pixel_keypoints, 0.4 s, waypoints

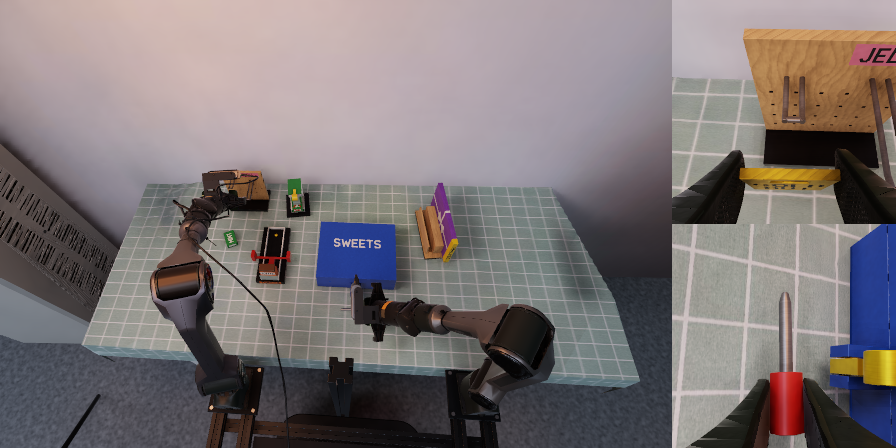R 72 230 1020, -43 13 89, -1 -99 14, 16. L -323 -83 1115, 1 -28 96, 100 -2 -1, 46. Camera 1053, -2 -50 -86

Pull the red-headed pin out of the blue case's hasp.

R526622512505639503505623509 L380466518403454517384454517
